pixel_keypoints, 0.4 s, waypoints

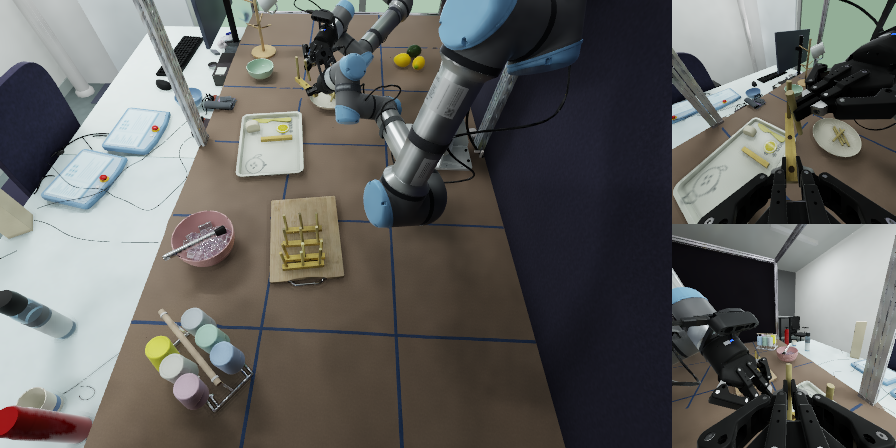R -103 -577 1251, -45 85 -28, -88 -38 27, 8. L -83 -498 1281, -44 -12 89, 81 -49 33, 18. Camera 1015, -1 -57 -82

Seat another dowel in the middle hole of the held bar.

R483236498470272501466270499 L491290500480300498476304502
